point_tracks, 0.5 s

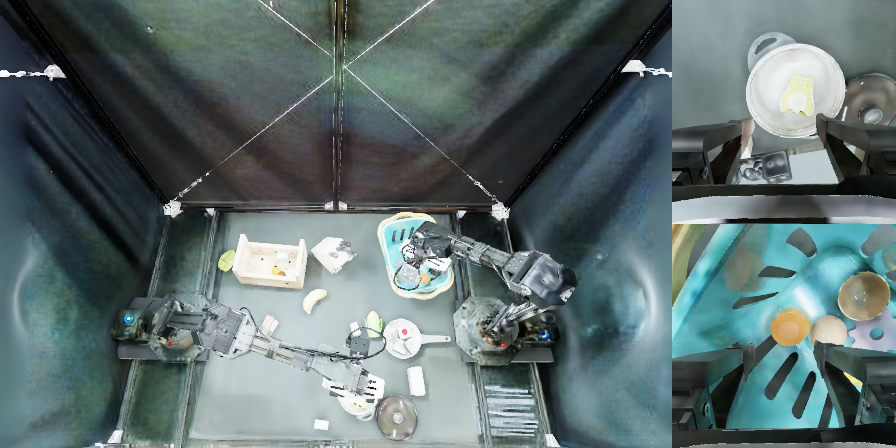R 282 149 1194, 18 61 77, -78 -39 49, 44. L 45 452 1022, 4 50 87, 98 14 -13, 56. Camera 1225, 1 -44 -90
0: (426.1, 250.1, 1.101)
1: (435.0, 276.0, 1.178)
2: (416.8, 266.9, 1.209)
10: (352.5, 386.6, 0.918)
11: (366.8, 395.0, 1.017)
12: (338.7, 389.5, 1.027)

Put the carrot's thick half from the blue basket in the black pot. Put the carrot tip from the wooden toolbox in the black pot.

0: (426.0, 250.1, 1.101)
1: (435.1, 276.1, 1.178)
2: (416.6, 266.8, 1.210)
10: (334.5, 351.6, 0.926)
11: (350.3, 365.0, 1.023)
12: (322.6, 359.0, 1.034)
